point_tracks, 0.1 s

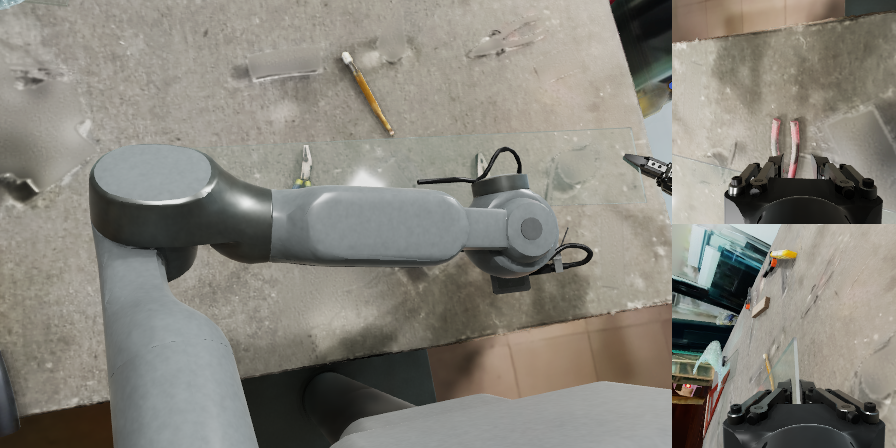R 488 -109 858, -81 -47 35, 31 18 94, 10. L 241 13 818, 24 5 97, -96 18 22, 33. Camera 867, 16 -21 -96
0: (706.5, 191.0, 0.815)
1: (631.8, 155.9, 0.843)
2: (627.7, 161.2, 0.872)
10: (492.3, 229.4, 0.702)
11: (470.9, 235.1, 0.824)
12: (505.1, 229.1, 0.812)

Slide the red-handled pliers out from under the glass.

0: (706.5, 191.0, 0.815)
1: (631.5, 156.3, 0.846)
2: (628.1, 160.6, 0.869)
10: (491.9, 234.4, 0.728)
11: (471.5, 239.8, 0.850)
12: (505.2, 234.5, 0.838)
